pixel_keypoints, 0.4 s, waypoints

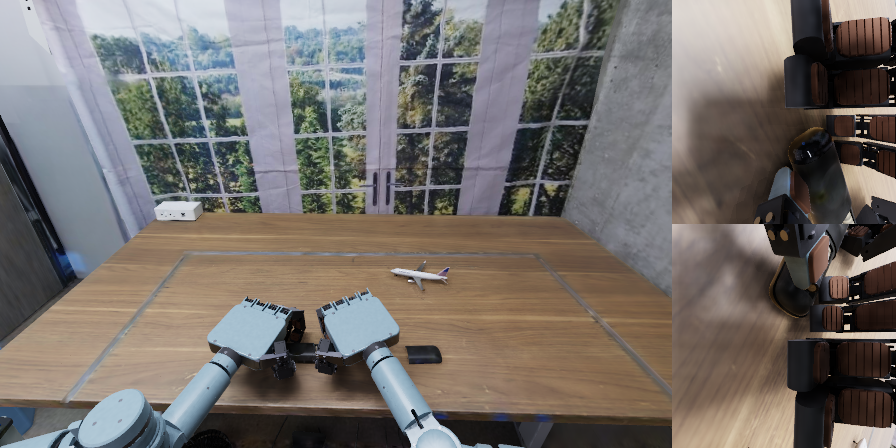R -7 240 634, -8 80 59, -1 59 -80, 6, tips -70 -84 95, -71 -104 107, -44 -102 97, -14 -82 62, 5 -92 53. L -95 252 628, 12 84 53, 1 -54 84, 39, tips -72 78 104, -80 134 114, -52 134 110, -12 82 61, 8 92 53. Base. Camera 526, 0 -88 -47

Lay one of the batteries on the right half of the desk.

R503619494498671491498684498t500500500i500500500r500500500l500500500 L439628499453684477452700523t499500500i500499500m500499500r500500500l500500500 B500500500
